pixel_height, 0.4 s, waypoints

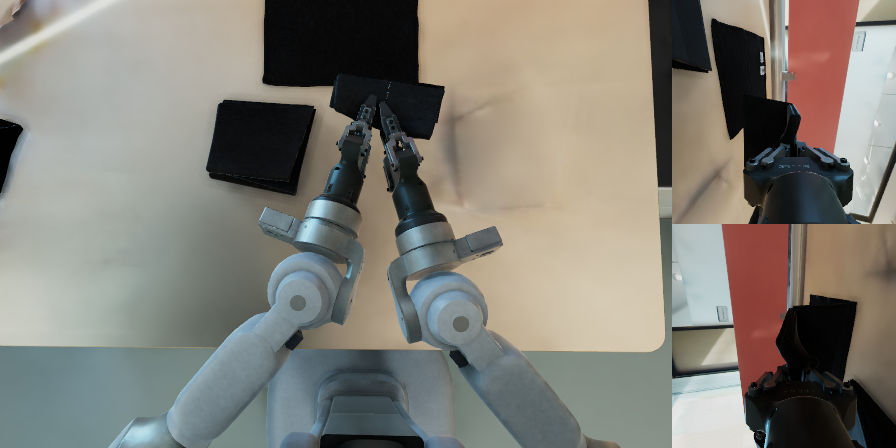R 52 612 236, -23 22 95, 1 97 -22, 22. L 34 615 256, 29 21 93, -1 -97 23, 11. Camera 826, -3 99 12, 100 3 0

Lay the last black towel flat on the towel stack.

R390121225500501500506 L372101211500500500489
